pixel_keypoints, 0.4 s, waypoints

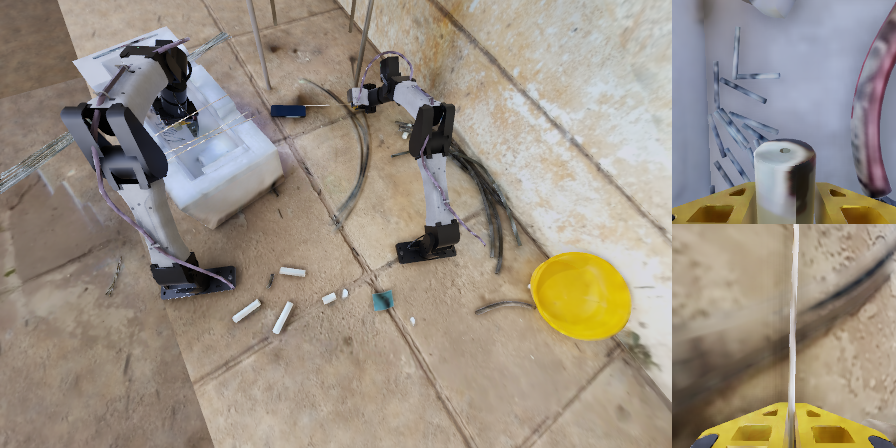R 77 -497 892, -69 -15 71, -10 -95 -31, 1. L -513 -326 688, -57 15 81, 69 -44 57, 22. Camera 702, 9 -30 -95

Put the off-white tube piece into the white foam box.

R544311489520325486519321490 L338317510343350499336352517
